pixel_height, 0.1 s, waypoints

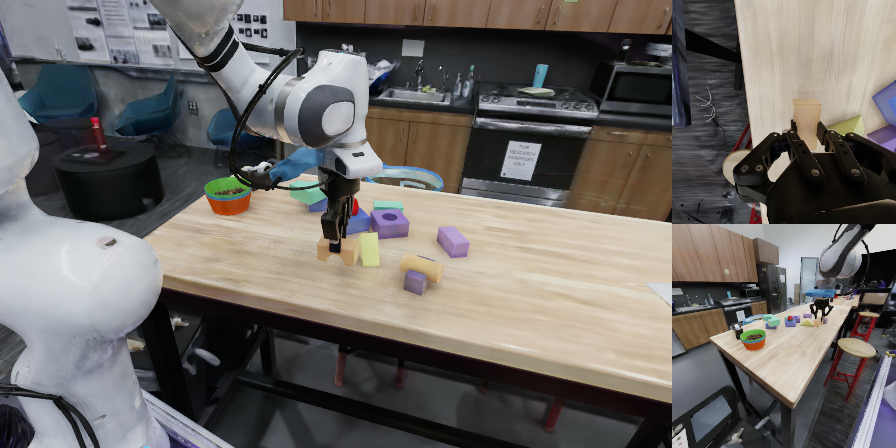R 12 402 637, 0 100 0, 29 0 96, 34. Camera 478, 1 49 87, 100 -2 0

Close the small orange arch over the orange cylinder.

R337241079500501500466
